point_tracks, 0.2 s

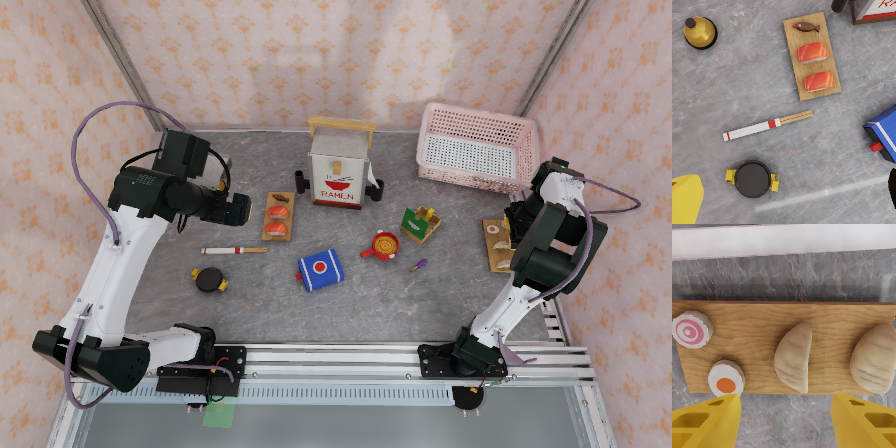R 462 29 981, 0 49 87, -5 87 -49, 47. L -243 -38 777, 9 4 99, 98 18 -10, 93. Camera 939, 1 -50 -86
0: (532.8, 211.0, 0.877)
1: (509.7, 224.0, 0.997)
2: (514.4, 246.4, 0.965)
10: (191.6, 199.8, 0.657)
11: (245.1, 210.7, 0.771)
12: (193.6, 201.2, 0.782)

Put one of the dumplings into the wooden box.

0: (532.8, 211.4, 0.875)
1: (509.3, 224.8, 0.995)
2: (514.1, 247.3, 0.962)
10: (191.7, 199.6, 0.657)
11: (245.1, 210.7, 0.771)
12: (193.5, 201.2, 0.782)
